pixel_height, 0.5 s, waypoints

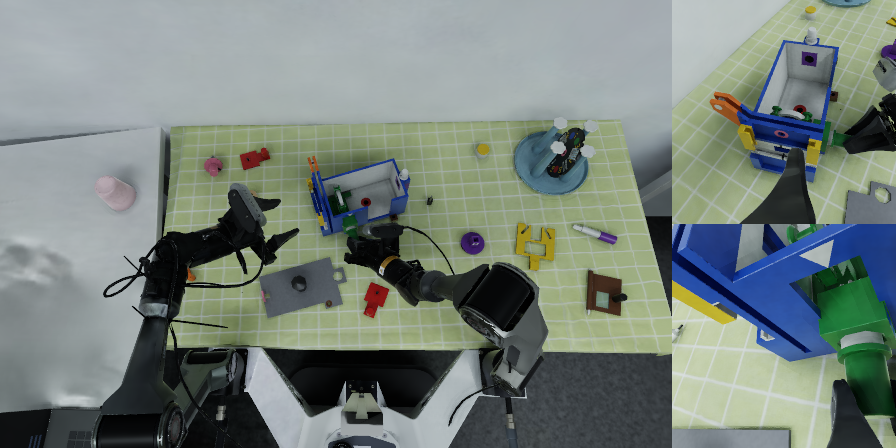R -6 962 291, -55 59 59, 82 52 24, 22. L -145 747 274, 70 54 46, 52 5 -85, 64. Camera 999, -5 94 33, 100 6 0

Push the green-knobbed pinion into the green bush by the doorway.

R355240037500500500488 L283219252500500500501
